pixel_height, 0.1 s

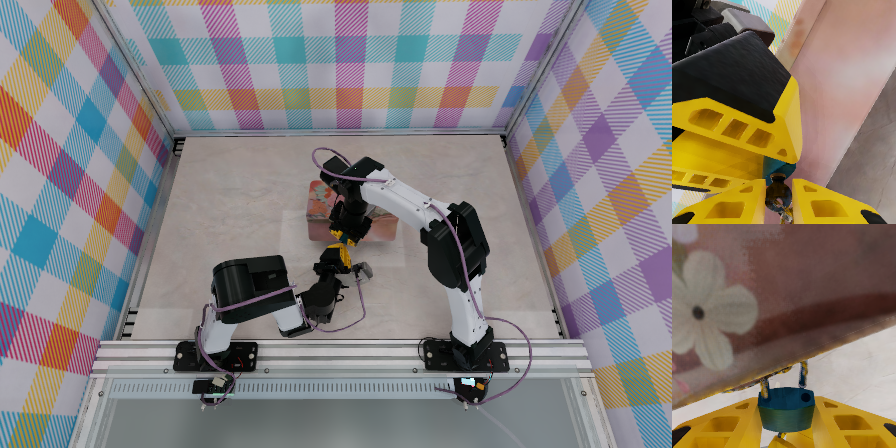R 12 839 441, -16 98 -11, 85 8 -52, 24. L 1 847 414, 28 3 96, 47 87 -17, 13. Camera 959, -1 87 50, 100 1 0

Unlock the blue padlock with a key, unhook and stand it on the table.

R345240121497499499489 L341249116500500497487
